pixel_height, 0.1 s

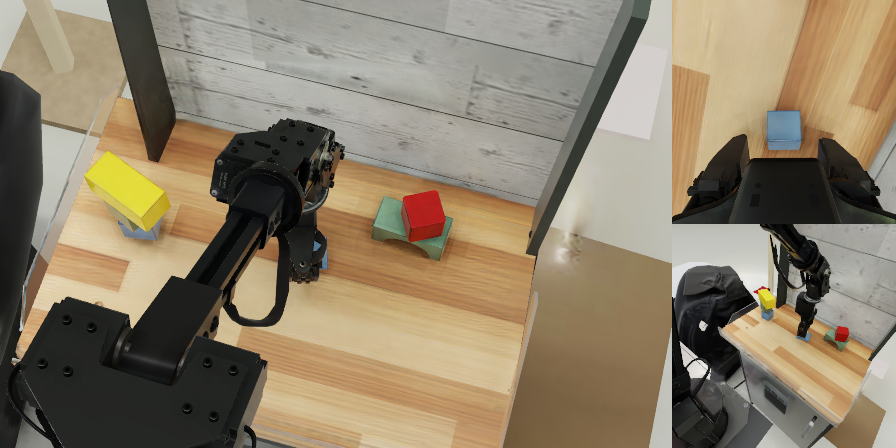R -25 803 327, -1 100 2, -3 -2 100, 55. Camera 846, 0 92 39, 100 0 0

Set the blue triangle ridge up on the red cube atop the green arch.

R305242034499500499501
